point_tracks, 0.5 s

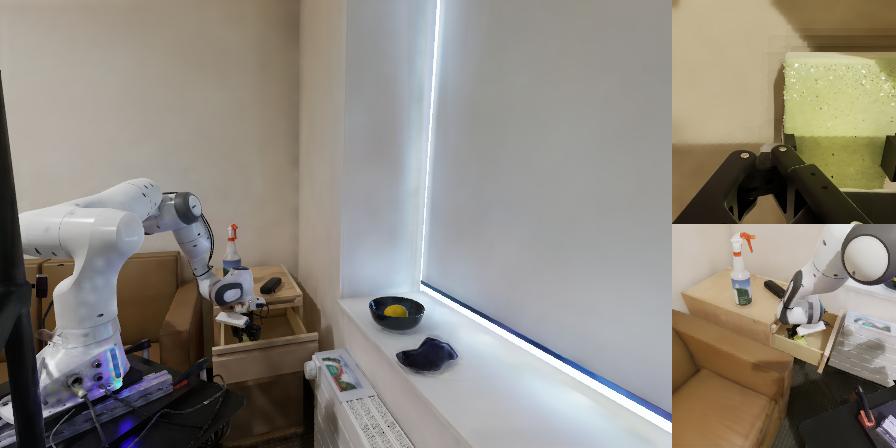R -374 513 1392, 2 98 20, -90 -7 42, 58. Camera 542, 2 -99 -14
0: (244.9, 319.8, 1.368)
1: (254.3, 348.3, 1.375)
2: (239.7, 344.1, 1.408)

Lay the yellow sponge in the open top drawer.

0: (246.9, 321.0, 1.377)
1: (252.3, 348.2, 1.393)
2: (245.4, 346.1, 1.409)
